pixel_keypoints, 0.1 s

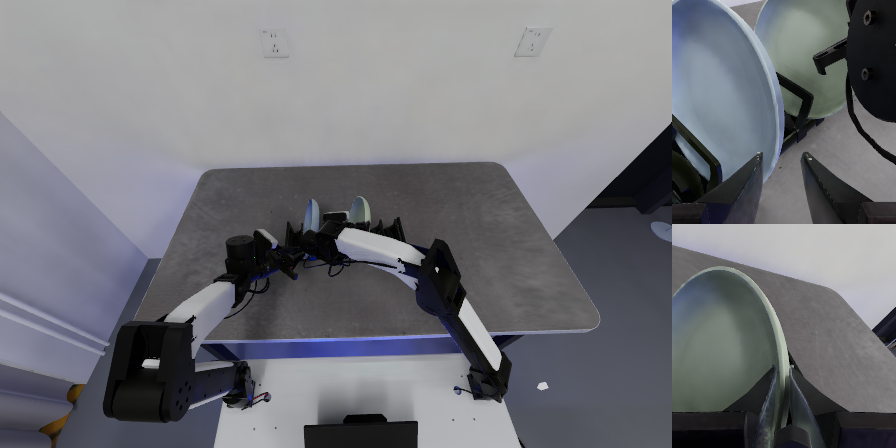R 90 0 804, 55 -44 71, 79 0 -61, 6. L -108 82 782, 67 -23 70, 71 46 -53, 25. Camera 799, -2 -64 -77

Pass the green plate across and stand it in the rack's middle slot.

R509529500523500509538500491 L427563500469549497457535503
